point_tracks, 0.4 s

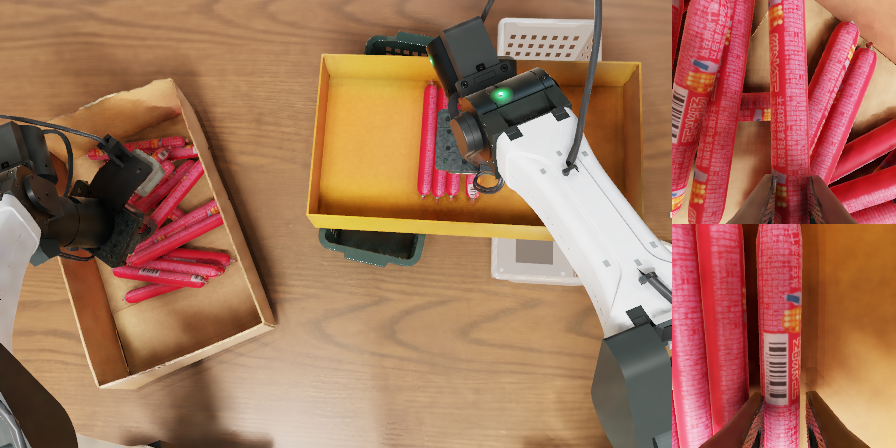R 170 -88 789, 12 0 99, 99 5 -12, 21. L -248 3 849, 37 4 93, 80 48 -34, 16. Camera 875, -9 -21 -97
0: (488.0, 137.4, 0.670)
1: (459.9, 149.9, 0.792)
2: (494.3, 151.3, 0.787)
10: (75.3, 222.5, 0.737)
11: (154.1, 232.8, 0.842)
12: (134.3, 219.2, 0.855)

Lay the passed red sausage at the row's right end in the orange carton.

0: (511.6, 123.7, 0.596)
1: (463.0, 130.8, 0.716)
2: (499.1, 133.4, 0.716)
10: (39.7, 199.6, 0.641)
11: (136.7, 203.1, 0.744)
12: (118.6, 192.6, 0.755)
